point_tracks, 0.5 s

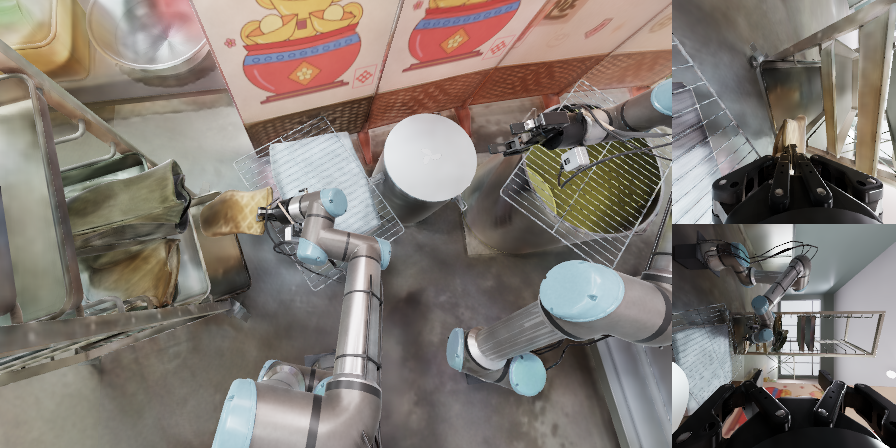R 361 -185 662, -99 14 -2, -1 -21 -98, 88. L -237 -20 938, -77 11 63, -64 -13 -76, 5. Camera 1302, 6 -22 -97
0: (552.1, 133.0, 0.664)
1: (487.3, 151.0, 0.714)
2: (512.9, 127.5, 0.609)
10: (285.9, 212.5, 0.863)
11: (257.2, 217.2, 0.929)
12: (263.7, 218.3, 0.948)

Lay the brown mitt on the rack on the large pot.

0: (552.0, 133.0, 0.664)
1: (487.3, 151.0, 0.714)
2: (512.9, 127.5, 0.609)
10: (339.0, 201.2, 0.769)
11: (309.2, 187.0, 0.843)
12: (313.3, 190.6, 0.858)
